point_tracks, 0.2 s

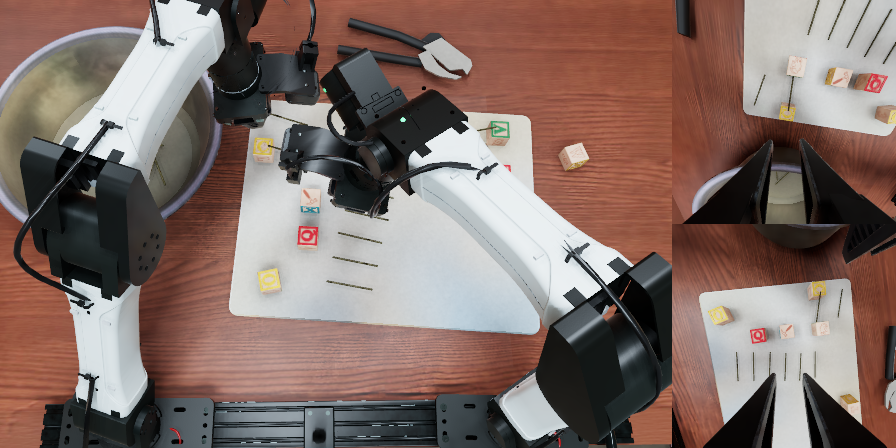R 13 -55 760, -27 13 95, 17 -97 18, 26. L -114 -154 802, 8 28 96, 9 95 -29, 27. Camera 856, 1 -31 -95
0: (376.8, 161.0, 0.645)
1: (342.9, 199.0, 0.755)
2: (348.8, 165.5, 0.764)
10: (232.1, 65.3, 0.688)
11: (254.4, 128.0, 0.796)
12: (252.8, 97.6, 0.809)

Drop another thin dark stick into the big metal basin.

0: (398.9, 162.8, 0.650)
1: (370.5, 206.1, 0.761)
2: (374.8, 172.3, 0.771)
10: (263.1, 88.3, 0.735)
11: (272.3, 147.1, 0.842)
12: (273.9, 117.9, 0.857)
